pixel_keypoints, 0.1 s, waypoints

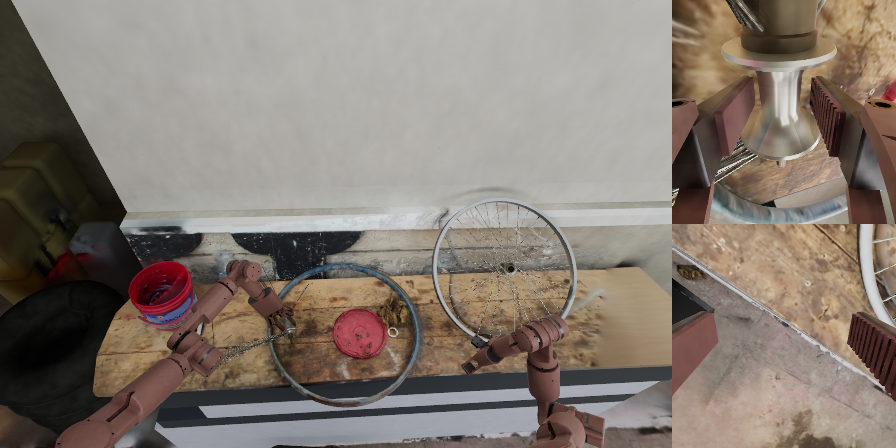R 428 416 1082, -2 47 88, 79 -53 30, 81. L -174 368 1261, 42 70 58, 88 -46 -8, 38. Camera 1190, 3 -70 -71

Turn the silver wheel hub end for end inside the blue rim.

R652691500 L437624496461645500444657500
